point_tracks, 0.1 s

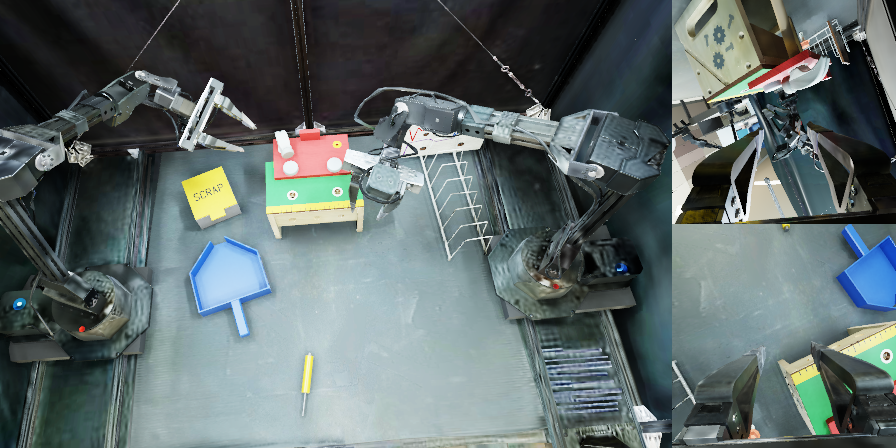R 60 -25 893, -28 79 55, -95 -32 -2, 46. L -187 -179 939, 88 40 25, 40 -91 7, 44. Camera 983, -2 -42 -91
0: (387.2, 158.1, 0.828)
1: (382.4, 216.7, 0.894)
2: (350.6, 206.0, 0.893)
10: (189.5, 110.0, 0.909)
11: (251.8, 123.3, 0.941)
12: (238.9, 151.2, 0.937)

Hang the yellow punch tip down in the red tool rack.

0: (379.4, 174.2, 0.829)
1: (377.2, 232.4, 0.892)
2: (345.5, 223.0, 0.892)
10: (191.4, 111.0, 0.895)
11: (254.3, 125.5, 0.930)
12: (240.6, 154.0, 0.930)
